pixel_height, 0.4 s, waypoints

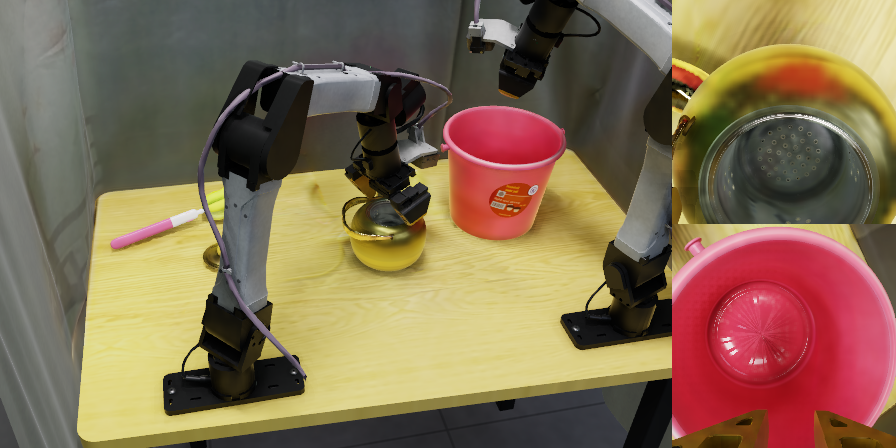R 284 573 1111, -21 93 32, 35 -23 91, 17. L 90 745 1018, 17 98 13, 62 0 -78, 92. Camera 852, 0 61 79, 100 0 0

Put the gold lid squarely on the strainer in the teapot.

R509086280500500500501 L387185146500498500501
